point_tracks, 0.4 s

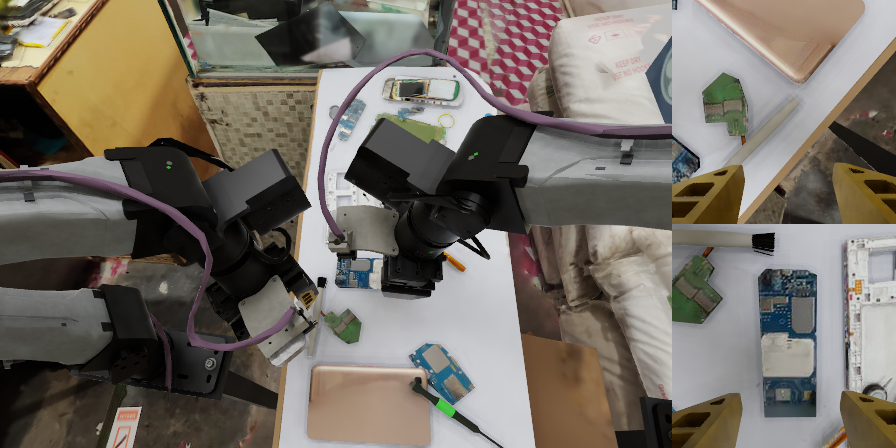R 76 47 537, -19 38 91, 6 -92 39, 55. L -65 116 518, 35 65 68, -78 60 -17, 50. Camera 552, -8 -46 -88
0: (430.3, 226.2, 0.428)
1: (393.9, 288.3, 0.523)
2: (394.4, 233.9, 0.552)
10: (235.1, 260.6, 0.436)
11: (261.8, 334.3, 0.512)
12: (306.4, 299.0, 0.524)

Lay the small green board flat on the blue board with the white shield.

0: (580.8, 211.6, 0.378)
1: (510.8, 283.2, 0.472)
2: (504.3, 223.8, 0.502)
10: (303.7, 277.4, 0.426)
11: (315.7, 336.6, 0.516)
12: (355.8, 298.5, 0.529)
